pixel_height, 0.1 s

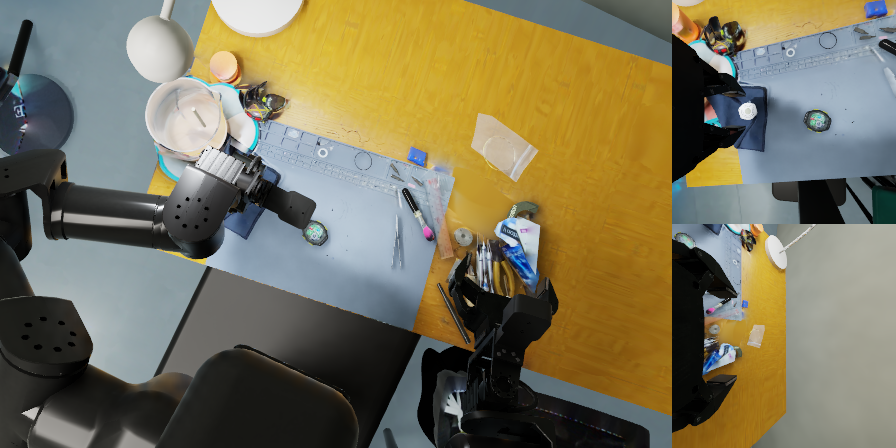R 248 1031 -11, 23 56 80, 95 3 -30, 107. L -149 1228 114, 0 100 0, -45 0 -89, 48. Camera 1281, 0 100 4, 100 0 0

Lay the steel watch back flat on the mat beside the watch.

L248188047501504502499
